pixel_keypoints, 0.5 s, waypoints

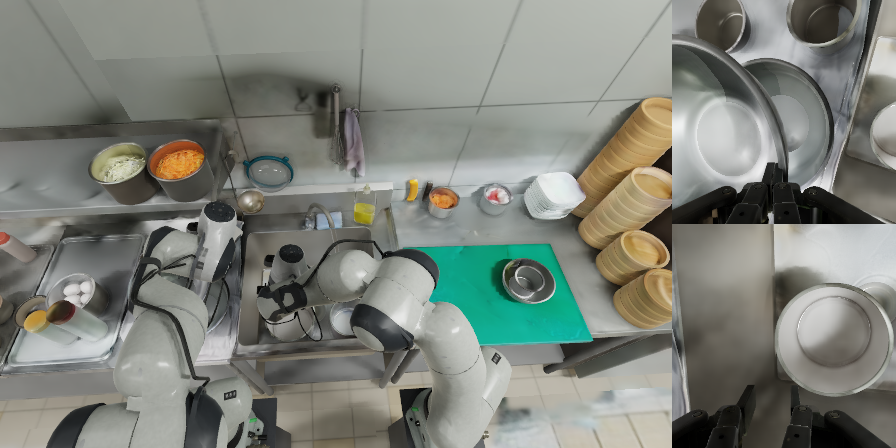R -222 274 1261, -26 55 80, 96 11 25, 32. L -393 160 1066, -35 54 77, 90 -4 44, 3. Camera 1540, -1 -56 -83

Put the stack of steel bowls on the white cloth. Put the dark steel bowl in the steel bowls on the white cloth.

R476606585466624584483624579 L383559554382587546378587550
